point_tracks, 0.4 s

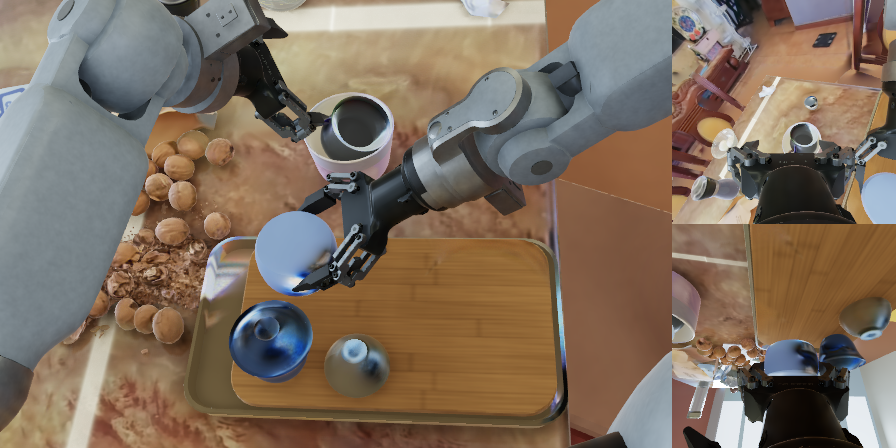R -43 32 892, -73 42 53, 6 82 -56, 86. L -31 -159 887, 46 -11 88, 44 89 -12, 101. Camera 853, -11 -56 -82
0: (380.4, 205.7, 0.828)
1: (294.4, 214.0, 0.922)
2: (298.0, 296.2, 0.862)
10: (245.5, 70.3, 0.781)
11: (331.9, 125.3, 0.880)
12: (283.5, 28.1, 0.894)

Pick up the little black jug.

0: (379.9, 204.0, 0.827)
1: (294.3, 227.4, 0.909)
2: (296.4, 277.5, 0.873)
10: (280.7, 39.8, 0.842)
11: (321.1, 141.1, 0.928)
12: (329.1, 46.1, 0.966)
